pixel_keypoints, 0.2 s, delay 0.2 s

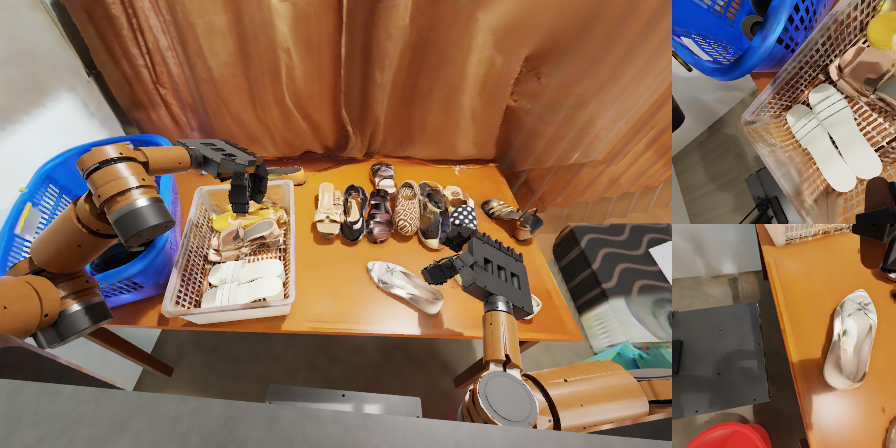R 242 103 681, -51 36 78, -76 24 -61, 101, tips -94 -62 158, -140 -168 150, -116 -188 147, -37 -90 42, -19 -109 34. L -235 -48 738, -6 90 44, -17 -44 88, 78, tips -94 67 155, -123 149 154, -98 168 152, -36 90 43, -18 109 35. Base. Head 4 50. Camera 797, -1 -64 -77

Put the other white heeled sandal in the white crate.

R649544500615555497589578503t501499500i499499500r500500500l500500500 L401377472408440481403463469t501500500i499501500m500501500r500500500l500500500 B500500498 E500500
